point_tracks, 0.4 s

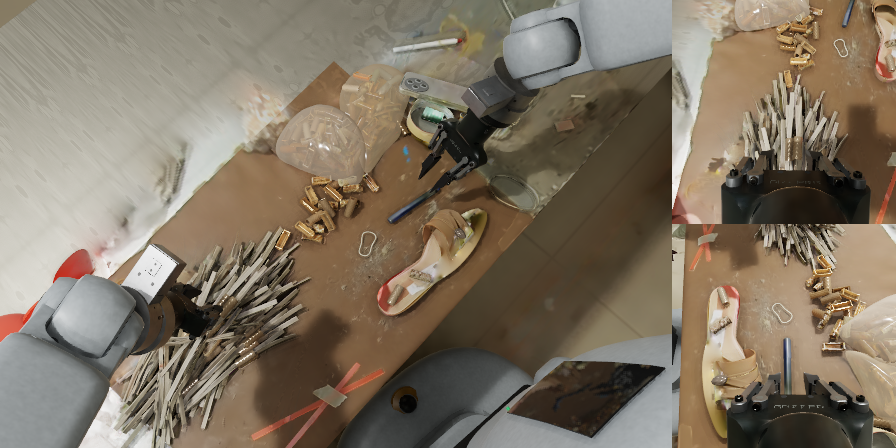R 153 -69 1019, -41 54 74, -57 -78 25, 27. L -184 111 885, 20 3 98, 81 56 -18, 39. Camera 1018, 0 -31 -95
0: (468.8, 135.9, 0.931)
1: (436.6, 193.4, 1.013)
2: (419.2, 171.7, 1.025)
10: (170.3, 309.8, 0.767)
11: (224.7, 312.4, 0.879)
12: (193.2, 288.8, 0.890)

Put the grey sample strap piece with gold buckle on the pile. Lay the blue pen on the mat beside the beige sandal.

0: (469.6, 136.9, 0.930)
1: (437.5, 194.5, 1.013)
2: (419.8, 172.5, 1.025)
10: (172.3, 311.1, 0.768)
11: (227.1, 314.0, 0.879)
12: (195.4, 290.1, 0.890)
